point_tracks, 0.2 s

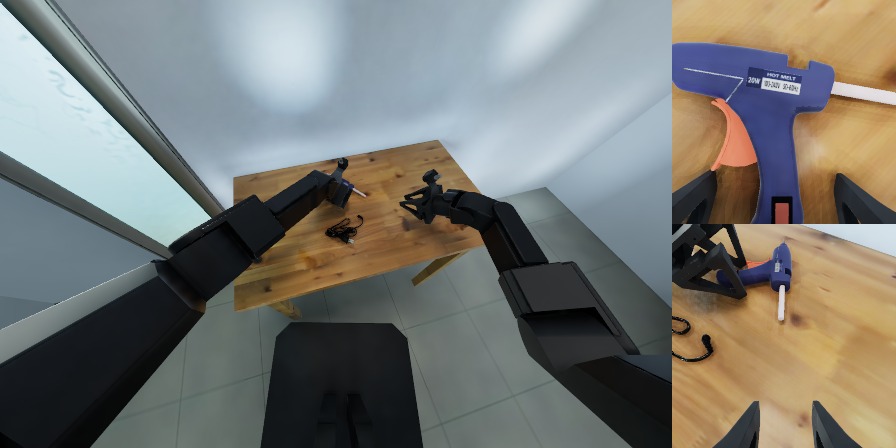R 214 -70 620, -68 -19 71, 61 -68 41, 29. L 6 -100 718, 27 7 96, 85 44 -27, 68. Base. Camera 585, 0 -51 -86
0: (447.6, 205.8, 0.535)
1: (401.9, 206.2, 0.610)
2: (409.5, 196.1, 0.630)
10: (327.0, 187.8, 0.603)
11: (348.5, 201.0, 0.706)
12: (327.3, 191.0, 0.730)
base: (0.000, 0.000, 0.000)

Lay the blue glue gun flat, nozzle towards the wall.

0: (447.5, 205.8, 0.535)
1: (401.7, 206.3, 0.610)
2: (409.4, 196.0, 0.630)
10: (326.9, 187.9, 0.603)
11: (348.2, 200.9, 0.707)
12: (327.4, 191.1, 0.730)
base: (0.000, 0.000, 0.001)
